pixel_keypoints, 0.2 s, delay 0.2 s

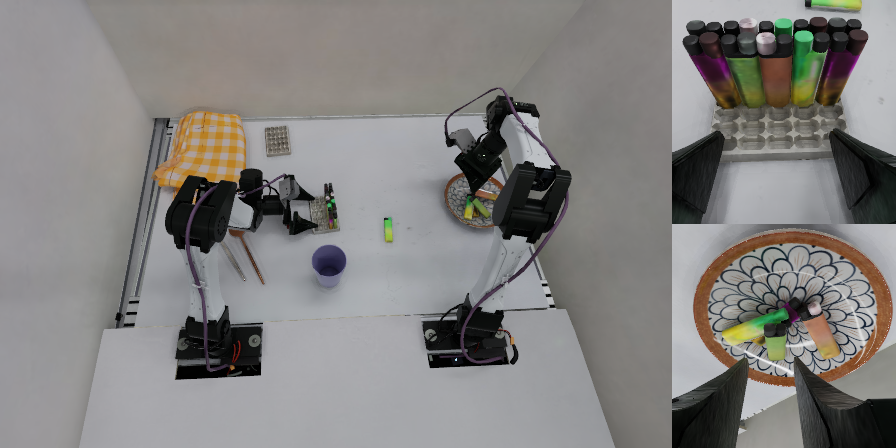R 396 -113 991, -15 43 89, 69 -60 41, 35. L -69 -39 1025, 97 -4 22, 14 88 -46, 90. Camera 917, 2 -47 -88

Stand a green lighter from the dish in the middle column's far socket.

R659415528628459524641441527 L436485504479506508475463506
